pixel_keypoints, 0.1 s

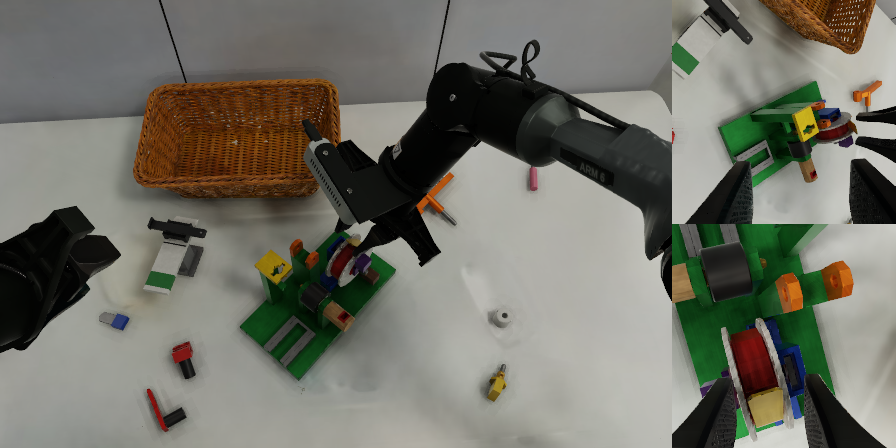R 21 15 636, -45 56 69, -58 -77 25, 29. L -204 36 431, 27 -17 95, 70 -64 -32, 40. Camera 684, 0 -52 -85

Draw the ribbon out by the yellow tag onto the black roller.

R569433510527547510505504508 L122641500269534501232597498
